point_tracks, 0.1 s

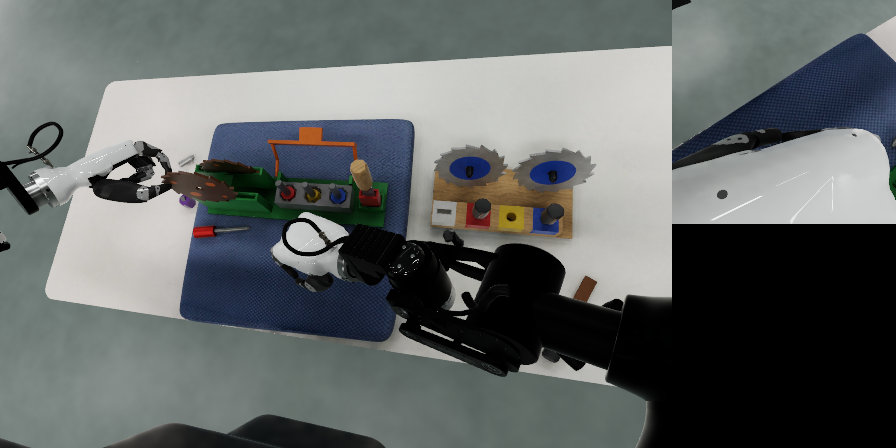R -63 86 607, -34 62 71, -73 -65 21, 0, tips -37 136 215, -32 151 203, -40 120 159, -60 125 150, -80 130 142. L -261 -65 629, 92 24 30, 14 -94 31, 3, tips 36 135 218, 33 155 206, 41 123 159, 61 128 151, 82 135 145. Camera 745, -20 -25 -95
0: (319.1, 232.8, 0.522)
1: (299.9, 283.9, 0.605)
2: (290.7, 275.1, 0.609)
3: (-0.037, 0.136, 0.215)
4: (-0.032, 0.151, 0.203)
5: (-0.040, 0.120, 0.159)
6: (-0.060, 0.125, 0.150)
7: (-0.080, 0.130, 0.142)
10: (89.3, 161.8, 0.592)
11: (174.7, 176.9, 0.632)
12: (170.9, 189.7, 0.625)
13: (0.036, 0.135, 0.218)
14: (0.033, 0.155, 0.206)
15: (0.041, 0.123, 0.159)
16: (0.061, 0.128, 0.151)
17: (0.082, 0.135, 0.145)

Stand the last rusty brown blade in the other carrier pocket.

0: (319.1, 232.8, 0.522)
1: (299.8, 283.8, 0.605)
2: (290.7, 275.0, 0.610)
3: (-0.036, 0.135, 0.216)
4: (-0.032, 0.152, 0.203)
10: (89.4, 159.4, 0.591)
11: (174.7, 175.6, 0.632)
12: (171.3, 187.0, 0.626)
